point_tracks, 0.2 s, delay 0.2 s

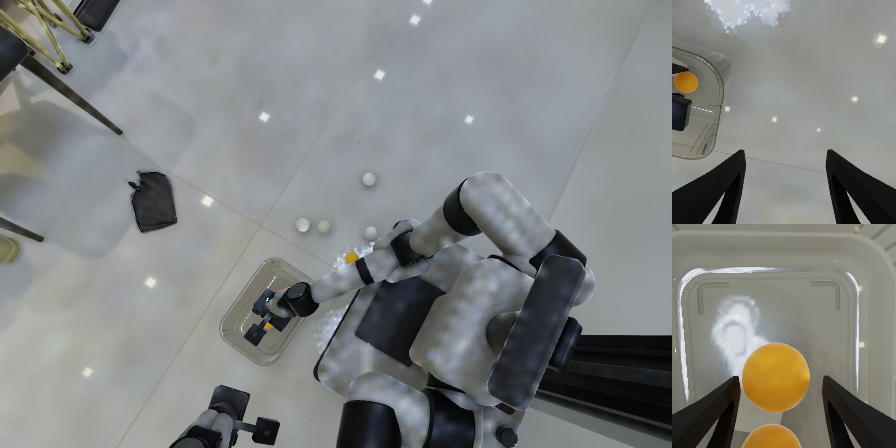R -186 264 1182, -29 47 83, -81 -58 5, 53. L -217 395 890, 0 26 97, -27 93 -25, 53. Camera 1239, 0 -25 -97
0: (277.3, 304.3, 1.082)
1: (280.4, 325.2, 1.180)
2: (259.6, 310.0, 1.184)
10: (218.5, 421.0, 0.774)
11: (228.1, 427.9, 0.881)
12: (239.3, 392.3, 0.899)

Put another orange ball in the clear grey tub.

0: (275.9, 304.5, 1.080)
1: (278.4, 325.2, 1.178)
2: (257.4, 309.8, 1.180)
10: (218.5, 420.9, 0.774)
11: (228.1, 427.8, 0.881)
12: (239.4, 392.1, 0.899)
